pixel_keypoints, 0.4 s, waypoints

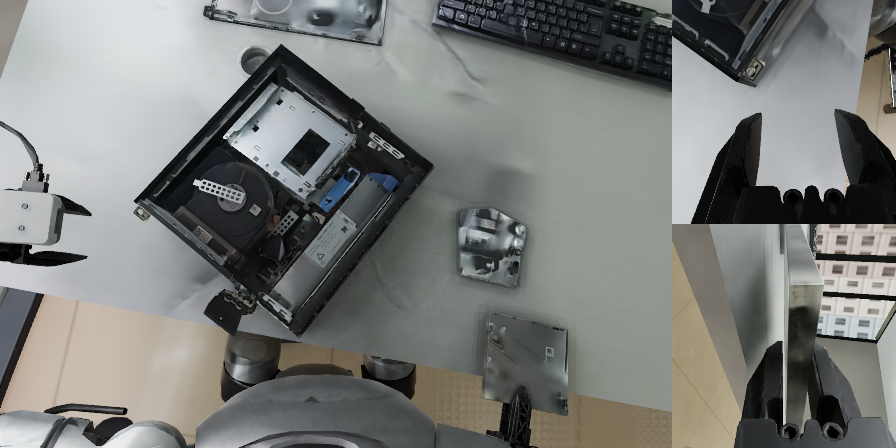R 265 247 653, 29 -88 38, 13 -35 -93, 14. L -308 13 542, 48 16 86, -1 98 -17, 48. Camera 709, 6 -18 -98

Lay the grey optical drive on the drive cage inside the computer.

R725764364704617372711611388 L134490500242561499248471501
